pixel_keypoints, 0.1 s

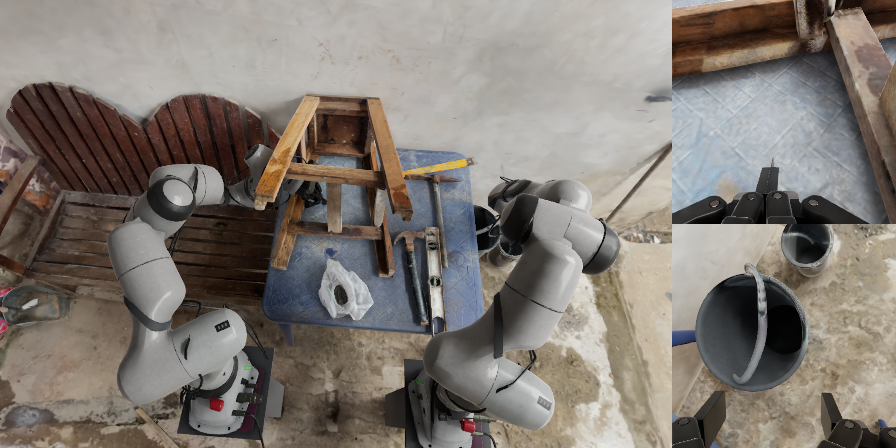R 651 -2 1416, 4 28 96, 42 87 -27, 70. L -45 -84 1431, 65 43 63, -15 88 -44, 1. Camera 1292, 2 -45 -89

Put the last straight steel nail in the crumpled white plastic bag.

R686485500664482501679517499 L458458474483480475484475471
